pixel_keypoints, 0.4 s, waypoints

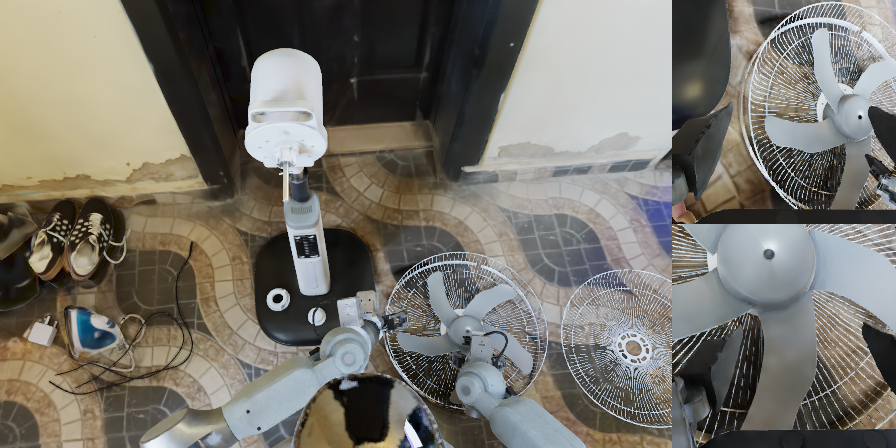R 359 332 1436, 22 0 97, 97 6 -22, 78. L 123 215 1355, 36 -10 93, 92 -14 -37, 87. Camera 1564, -2 -42 -91

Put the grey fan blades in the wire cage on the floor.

R637712550616696547658696546 L536653500573630499529636501
